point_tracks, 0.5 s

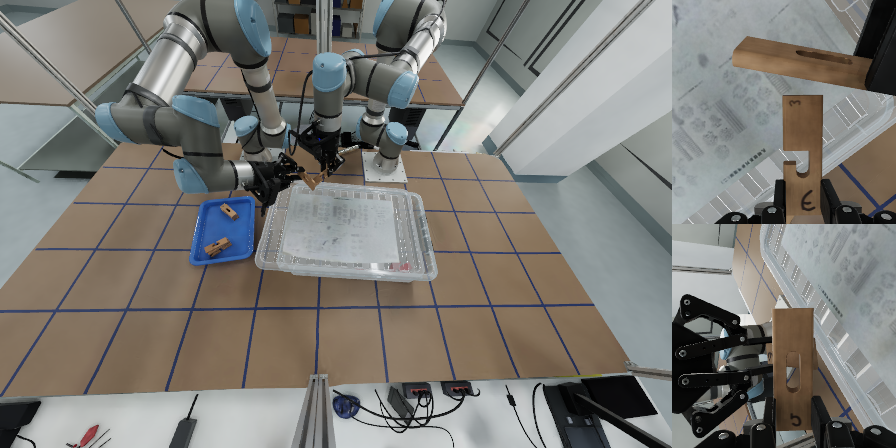R -124 -170 634, 66 -22 72, -42 68 60, 28. L -34 -194 685, -6 50 86, -76 -59 28, 28. Camera 819, 6 -49 -87
0: (266.4, 174.7, 0.548)
1: (301.5, 167.3, 0.619)
2: (297.2, 179.4, 0.648)
10: (327.5, 142.0, 0.581)
11: (321.8, 167.5, 0.692)
12: (331.6, 174.1, 0.678)

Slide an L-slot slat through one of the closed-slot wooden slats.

0: (269.3, 176.1, 0.556)
1: (302.3, 171.9, 0.636)
2: (300.5, 176.9, 0.648)
10: (327.4, 141.9, 0.582)
11: (324.6, 169.3, 0.688)
12: (328.7, 172.1, 0.683)
